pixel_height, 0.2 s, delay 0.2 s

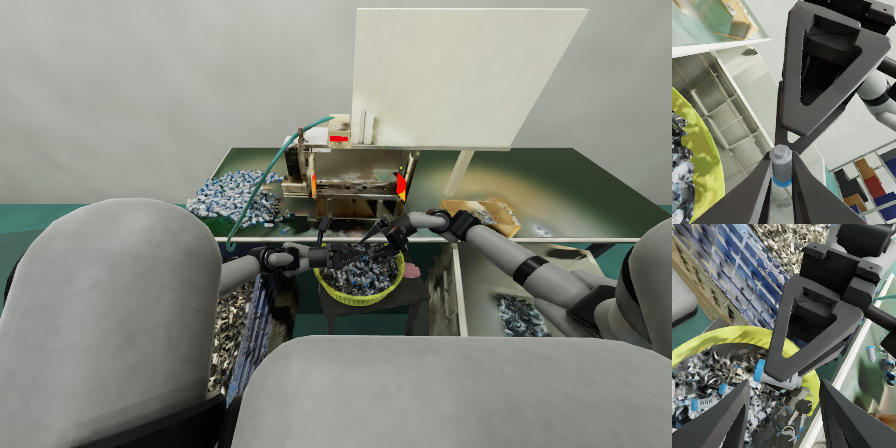R 83 487 379, -80 57 -19, -55 -58 60, 45. L 64 501 370, 100 0 8, 4 -82 -57, 12. Base. Camera 588, 0 72 69, 100 0 0

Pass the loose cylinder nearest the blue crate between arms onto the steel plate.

R394230155501499501501 L356246110512485515488 B500500500
